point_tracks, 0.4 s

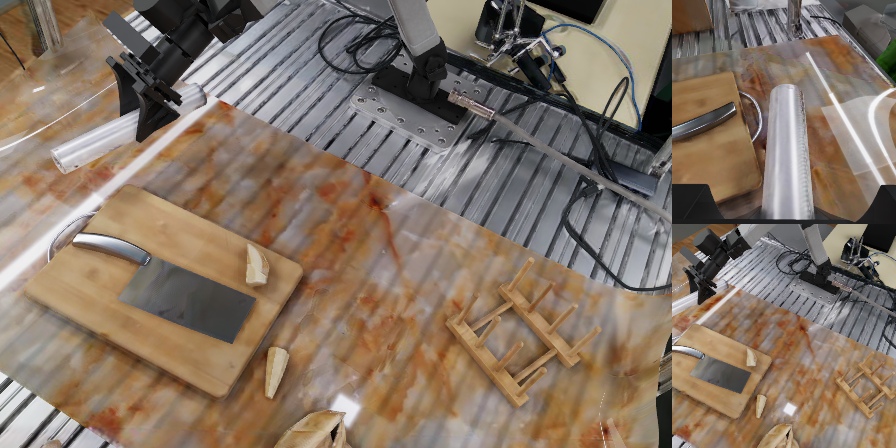R -323 -154 951, -67 74 4, -69 -64 34, 39. Camera 800, 13 -59 -80
0: (184.6, 72.2, 0.946)
1: (146.0, 139.1, 0.941)
2: (125.1, 117.6, 0.961)

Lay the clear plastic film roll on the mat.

0: (151.7, 78.4, 0.966)
1: (112.8, 142.4, 0.964)
2: (96.9, 125.8, 0.981)
